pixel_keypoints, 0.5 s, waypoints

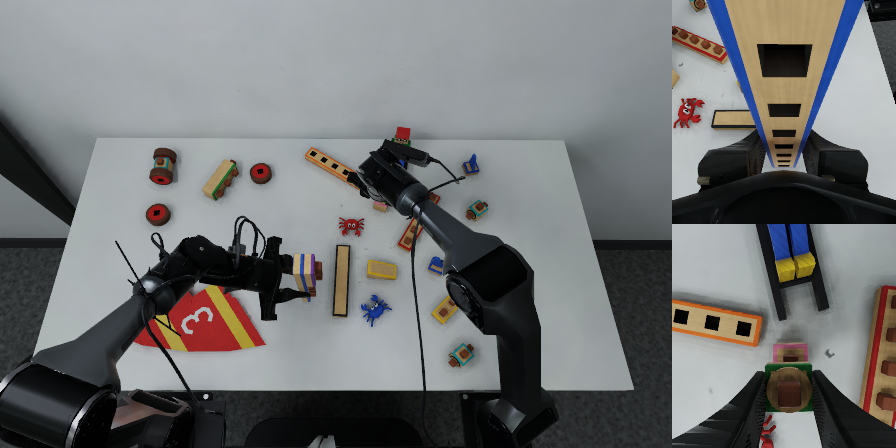R 102 -67 924, 12 10 99, 93 34 -15, 30. L -63 112 775, 70 26 67, -2 94 -34, 31. Camera 884, 1 -42 -91

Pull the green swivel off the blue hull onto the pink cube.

R546432515540447512556455514 L412573500466605503467576497
